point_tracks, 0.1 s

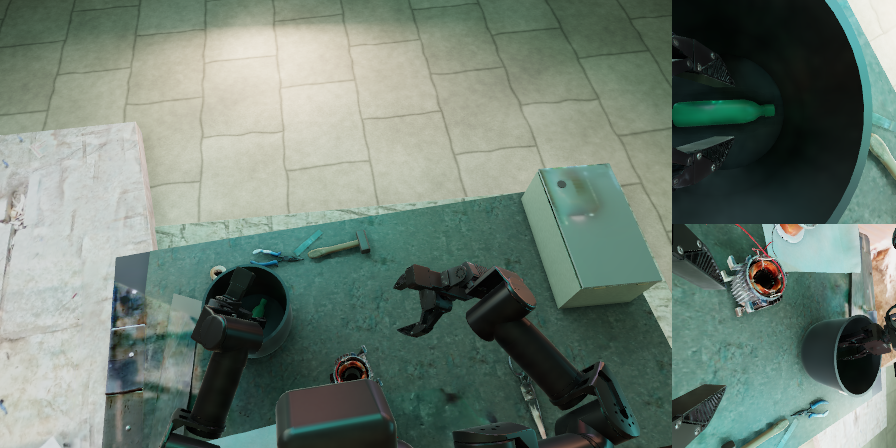R 145 216 1183, -60 41 69, -2 -87 49, 103. L -237 261 1344, 17 18 97, 90 36 -23, 60. Camera 1348, -2 -49 -87
0: (430.1, 296.6, 1.100)
1: (396.7, 335.8, 1.152)
2: (392.6, 288.1, 1.213)
10: (235.7, 317.4, 1.228)
11: (264.1, 322.8, 1.335)
12: (239.6, 311.2, 1.354)

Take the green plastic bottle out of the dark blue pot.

0: (430.2, 296.7, 1.100)
1: (396.8, 335.8, 1.152)
2: (392.6, 288.1, 1.213)
10: (235.8, 317.3, 1.229)
11: (264.1, 322.7, 1.336)
12: (239.8, 311.2, 1.354)
